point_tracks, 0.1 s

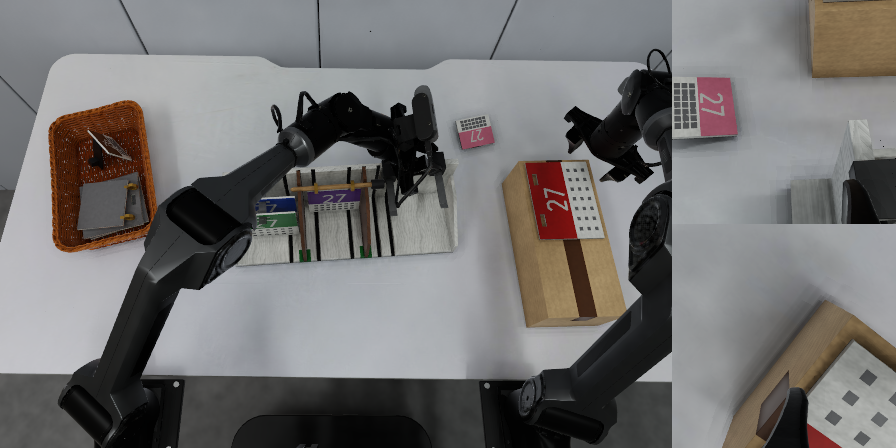R 450 -111 841, 14 26 95, 62 73 -29, 65. L 165 -112 822, 76 16 63, 8 94 -33, 32. Camera 877, 1 -37 -93
0: (620.6, 130.2, 0.726)
1: (573.0, 144.4, 0.853)
2: (610.7, 177.5, 0.828)
10: (383.1, 140.2, 0.747)
11: (433.9, 172.7, 0.814)
12: (429.6, 145.6, 0.831)

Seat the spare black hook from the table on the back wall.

0: (620.5, 130.2, 0.726)
1: (572.8, 144.4, 0.853)
2: (610.8, 177.7, 0.828)
10: (381.4, 141.9, 0.755)
11: (430.3, 166.1, 0.827)
12: (428.8, 155.8, 0.834)
